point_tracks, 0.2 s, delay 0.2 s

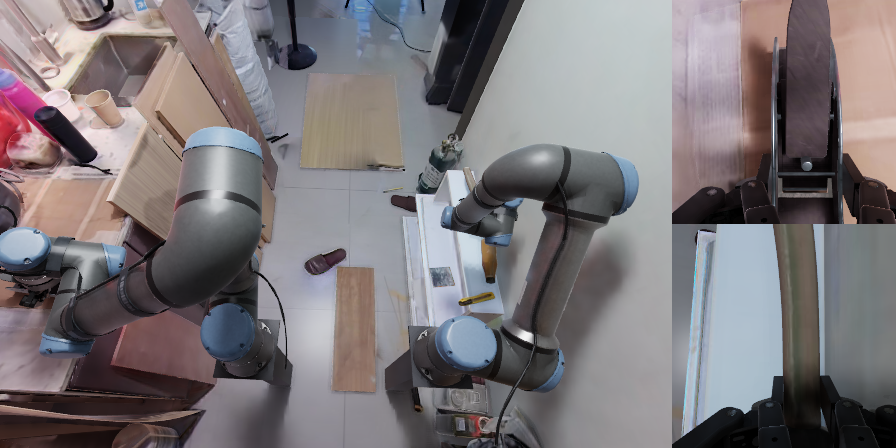R 586 -41 1306, 15 14 98, 99 -8 -14, 27. L -716 154 815, -52 37 77, 14 -86 50, 46. Camera 839, 1 -50 -87
0: (491.4, 208.1, 1.189)
1: (475.7, 214.2, 1.310)
2: (488.0, 213.2, 1.303)
10: (41.8, 273.6, 0.722)
11: (57.8, 273.2, 0.831)
12: (42.6, 298.4, 0.798)

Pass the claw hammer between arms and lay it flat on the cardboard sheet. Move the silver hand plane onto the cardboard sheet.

0: (491.3, 208.1, 1.189)
1: (479.2, 213.9, 1.308)
2: (484.4, 213.5, 1.305)
10: (43.7, 276.2, 0.736)
11: (54.8, 282.6, 0.836)
12: (48.8, 292.6, 0.822)
